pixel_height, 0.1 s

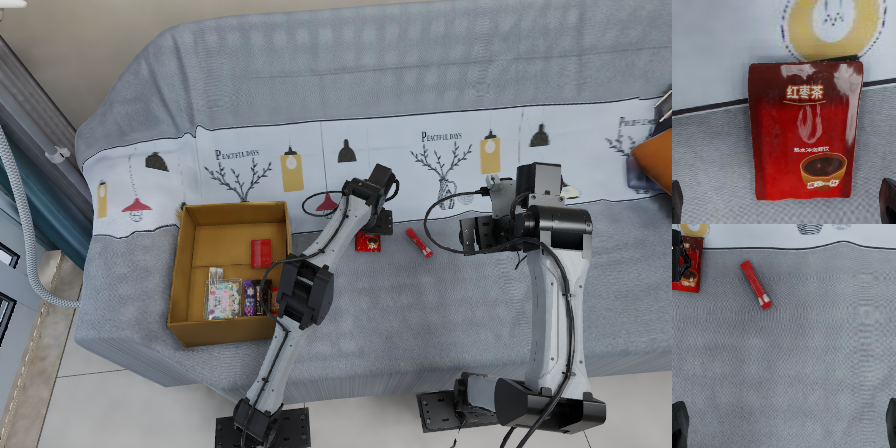R 280 682 394, -6 88 47, 99 1 12, 98. L 48 917 553, -1 97 26, 100 2 -3, 98. Camera 985, -2 85 53, 100 3 0

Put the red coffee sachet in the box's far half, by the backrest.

R487234303500500500500 L368227063503499498501
